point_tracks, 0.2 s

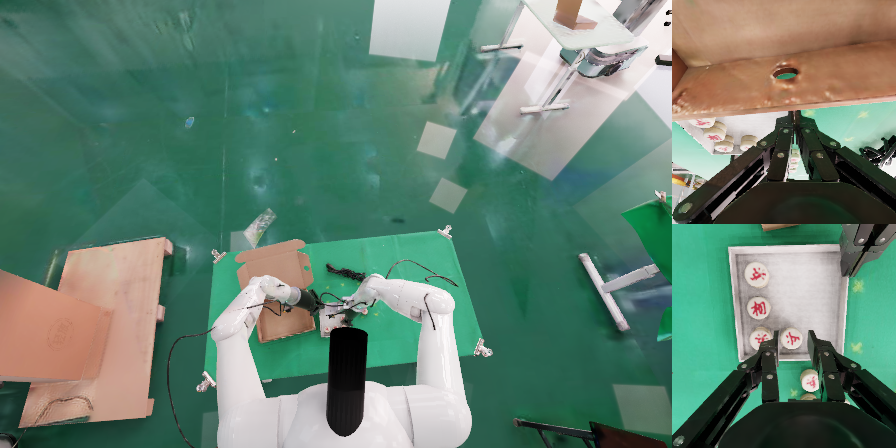R 30 408 1369, -23 48 84, -8 -87 48, 32. L -57 370 1413, 46 38 80, -9 -88 47, 2. Camera 1442, -2 -48 -88
0: (350.2, 310.5, 1.267)
1: (343.3, 323.4, 1.356)
2: (342.2, 311.4, 1.381)
10: (309.3, 301.1, 1.317)
11: (323.3, 303.7, 1.418)
12: (323.6, 308.5, 1.408)

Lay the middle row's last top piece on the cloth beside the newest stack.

0: (350.4, 311.2, 1.274)
1: (343.7, 323.8, 1.364)
2: (342.6, 312.2, 1.388)
10: (309.2, 301.2, 1.317)
11: (323.2, 303.9, 1.417)
12: (323.5, 308.3, 1.408)
